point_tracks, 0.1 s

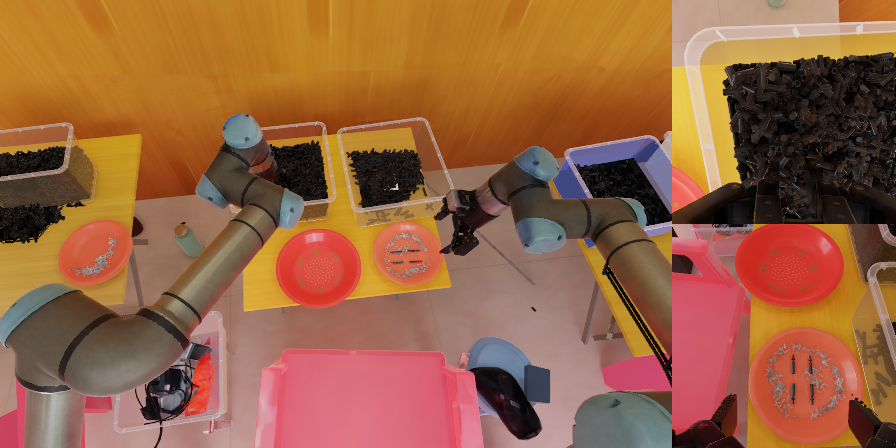R 258 28 1035, -42 45 79, -7 -88 47, 88. L -178 -108 1160, 6 26 96, -1 -96 26, 24. Camera 1129, 0 -47 -88
0: (473.1, 212.5, 0.940)
1: (444.3, 255.3, 1.010)
2: (436.3, 216.4, 1.060)
10: (262.1, 168.1, 1.045)
11: (272.2, 177.6, 1.166)
12: (271.8, 192.4, 1.155)

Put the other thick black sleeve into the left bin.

0: (473.0, 212.5, 0.940)
1: (444.3, 255.3, 1.010)
2: (436.3, 216.5, 1.060)
10: (254.2, 182.7, 1.004)
11: (265.5, 190.7, 1.125)
12: (265.0, 206.4, 1.114)
